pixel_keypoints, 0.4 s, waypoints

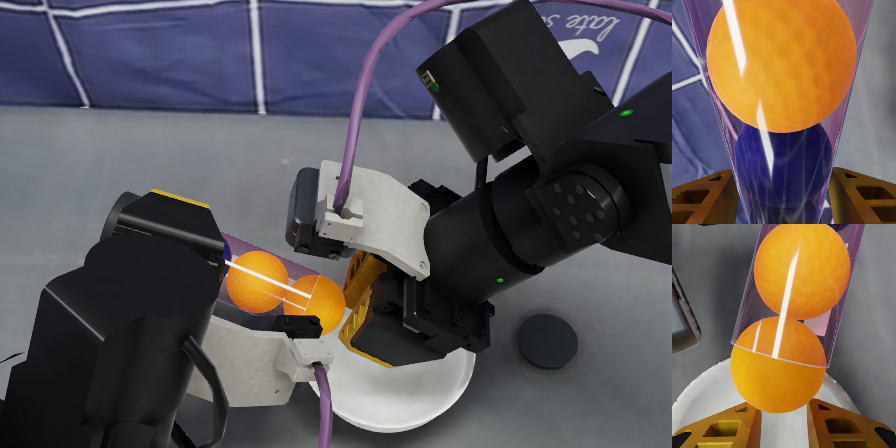R 13 58 593, -64 43 64, 6 -80 59, 19. L -104 16 578, 2 -51 86, -33 81 48, 41. Camera 583, 0 -59 -81

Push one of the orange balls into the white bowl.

R663519500519705487524573514 L291723500332556483334517517
